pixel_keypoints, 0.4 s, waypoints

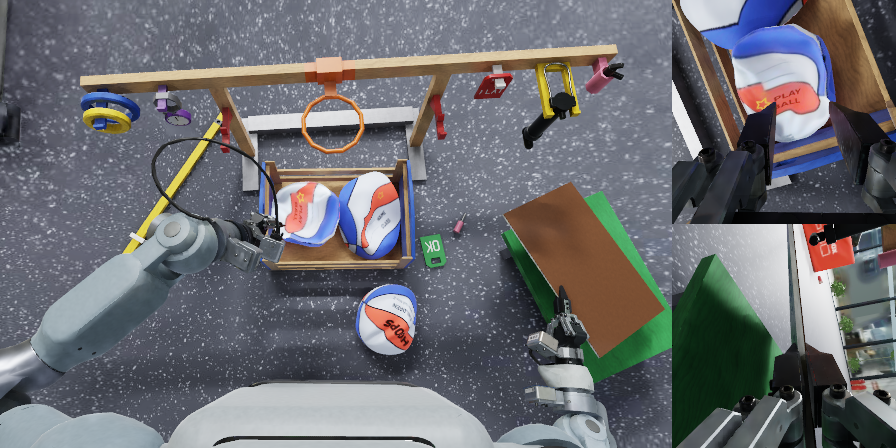R 478 141 963, 12 -89 45, 24 -41 -88, 5. L -123 19 987, 39 -5 92, -35 92 19, 34. Camera 1213, -1 -24 -97

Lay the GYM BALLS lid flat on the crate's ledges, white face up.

R750633415724554437731548446 L397536466436533463445503447
